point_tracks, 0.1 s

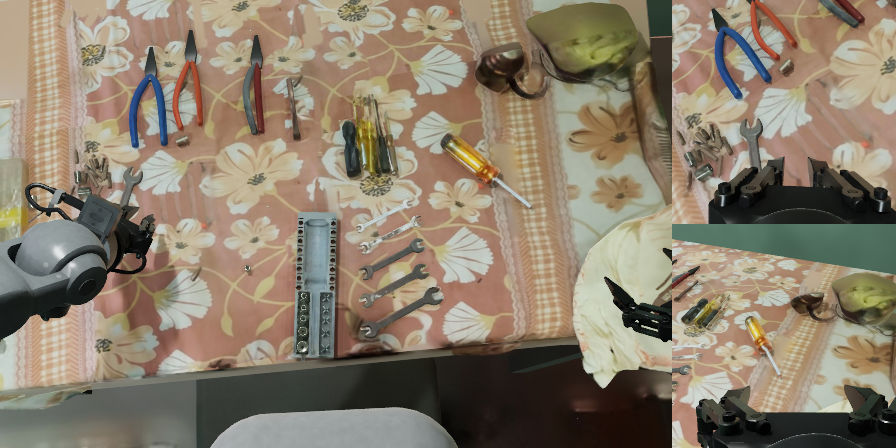R 394 55 1003, -35 -53 77, 90 -42 12, 89. L -288 -15 1143, 8 -24 97, 89 45 4, 24. Camera 1167, 0 -25 -97
0: (702.7, 324.1, 0.910)
1: (601.0, 283.9, 0.996)
2: (672.5, 248.6, 1.009)
10: (114.4, 235.0, 1.027)
11: (156.5, 221.0, 1.144)
12: (129.8, 207.5, 1.142)

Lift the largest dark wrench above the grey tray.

10: (79.8, 247.8, 1.030)
11: (126.7, 230.3, 1.146)
12: (98.4, 220.8, 1.146)
